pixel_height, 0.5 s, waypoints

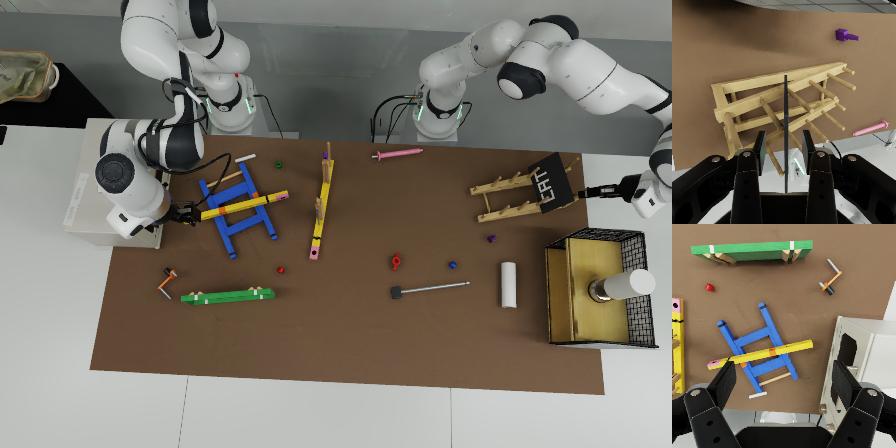R -401 1082 305, -1 100 0, -100 -1 -4, 87. L 724 1240 437, -46 87 19, -89 -43 -15, 37. Camera 1449, 0 96 27, 100 0 0

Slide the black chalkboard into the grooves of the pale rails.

L587198207499500501499
